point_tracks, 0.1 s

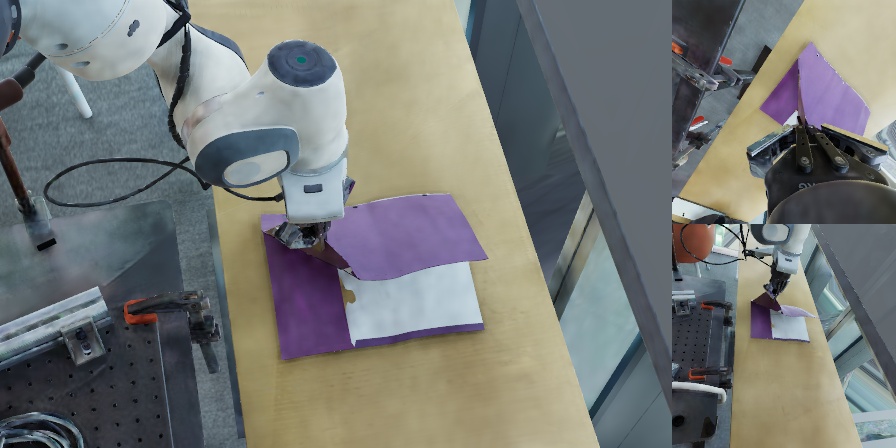R -24 20 1274, 4 53 85, 64 -66 39, 2. Camera 1258, 0 -52 -86
0: (312.8, 188.0, 1.172)
1: (312.4, 245.3, 1.269)
2: (323.3, 234.0, 1.278)

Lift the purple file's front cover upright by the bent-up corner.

0: (300.0, 168.3, 1.142)
1: (314.7, 237.6, 1.228)
2: (324.2, 226.6, 1.237)
